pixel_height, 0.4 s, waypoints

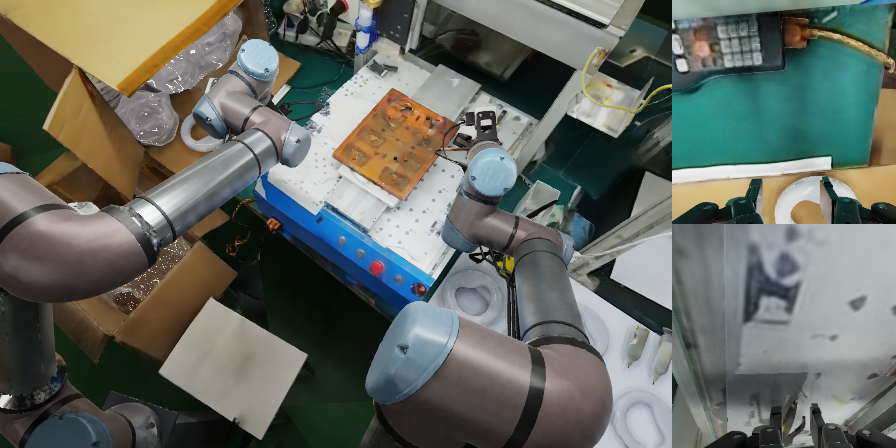R 342 813 566, 26 69 68, -89 -11 45, 25. L -229 860 664, -28 93 24, -66 -1 -75, 49. Camera 994, 0 91 41, 100 0 0

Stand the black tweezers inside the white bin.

R481146178500500500499 L247124134500500500499
